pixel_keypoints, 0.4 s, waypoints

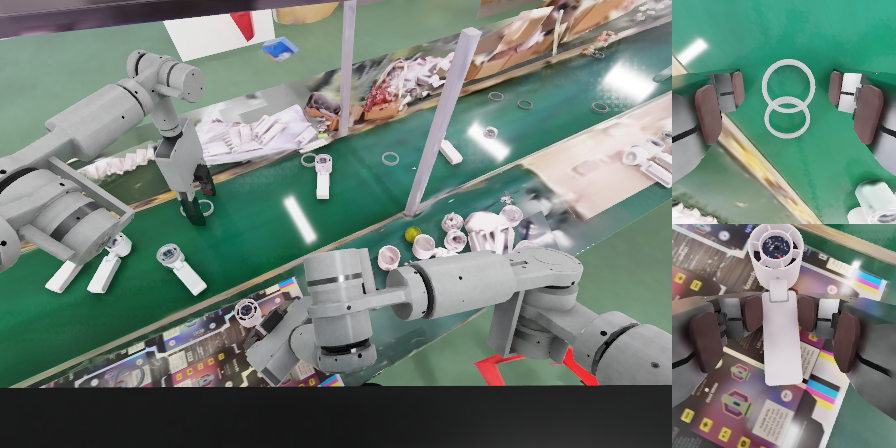R -166 244 759, -40 21 89, 66 -61 44, 37. L -409 -54 996, -7 56 83, -7 82 -56, 102. Base. Head 0 55. Camera 788, -1 -58 -82

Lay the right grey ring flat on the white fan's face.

R442660500422665502438641498 L358436501363496503374454498 B500500500
